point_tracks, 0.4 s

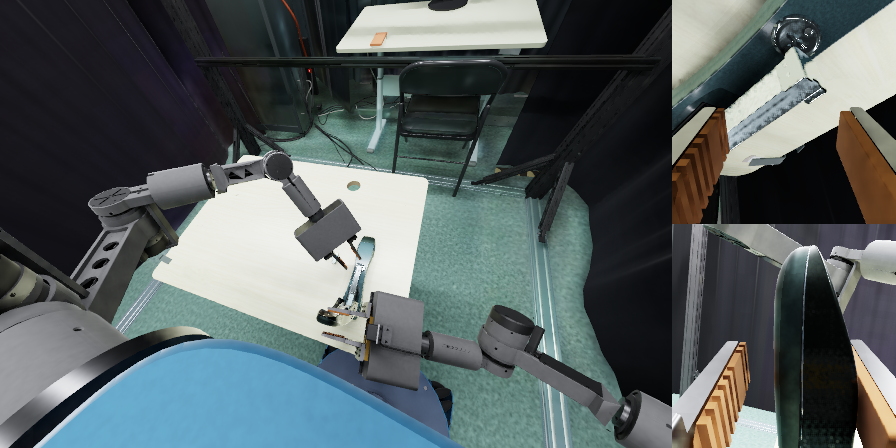R -7 171 395, -97 -23 -2, 21 -90 38, 32. L 38 94 596, 54 73 42, 81 -59 -1, 37. Base. Head 27 60. Camera 625, -15 -54 -83
0: (399.1, 338.2, 0.397)
1: (328.7, 339.2, 0.385)
2: (335.2, 306.8, 0.405)
10: (325.0, 226.6, 0.545)
11: (359.5, 253.5, 0.595)
12: (341.9, 266.3, 0.596)
base: (0.000, 0.000, 0.000)
head: (0.470, 1.047)

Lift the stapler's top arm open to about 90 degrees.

0: (399.1, 338.3, 0.397)
1: (328.7, 338.8, 0.386)
2: (335.2, 307.1, 0.405)
10: (325.2, 228.3, 0.538)
11: (358.3, 256.5, 0.591)
12: (339.9, 267.7, 0.594)
head: (0.468, 1.046)
